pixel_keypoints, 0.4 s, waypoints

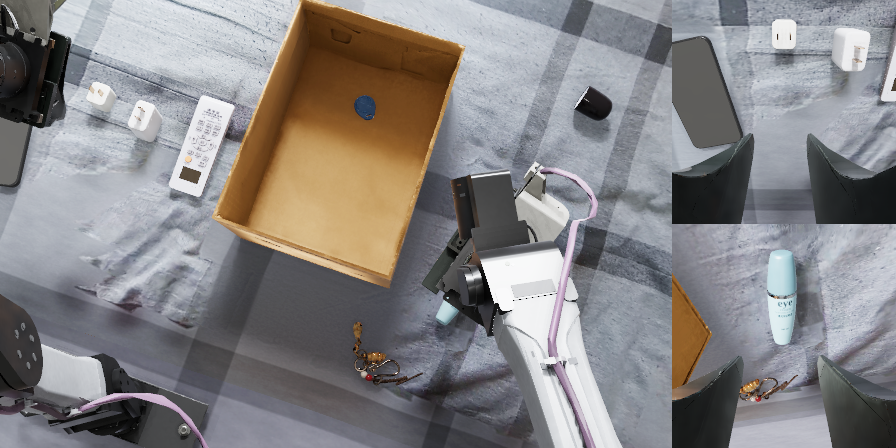R 152 84 872, 11 3 99, 82 57 -10, 55. L -339 -141 850, 14 -17 98, 94 33 -8, 40. Camera 965, 0 -18 -98

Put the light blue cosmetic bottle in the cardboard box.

R626617573594581563647636562 L149320500235331500184305500
